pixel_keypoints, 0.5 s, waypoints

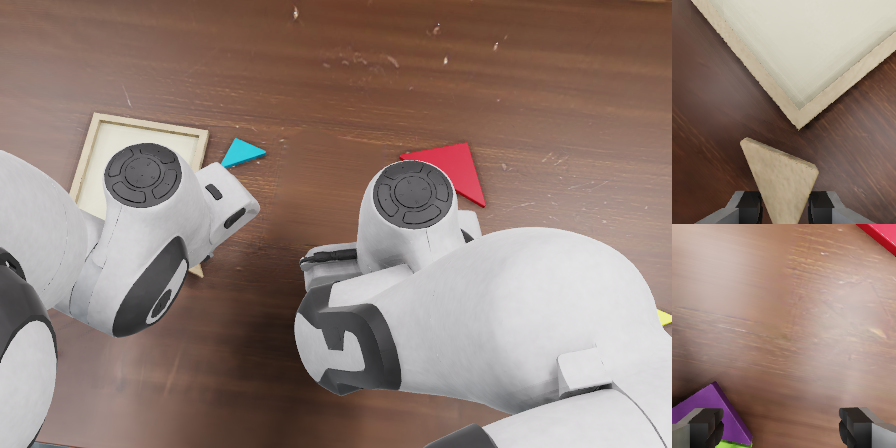R 64 66 989, -1 33 95, 99 -10 4, 66. L -177 47 1027, -1 33 95, 76 -61 22, 26. Camera 1020, 0 -34 -94

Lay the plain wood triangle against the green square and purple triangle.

R595452519548522514620493518 L339514480371549481341576483
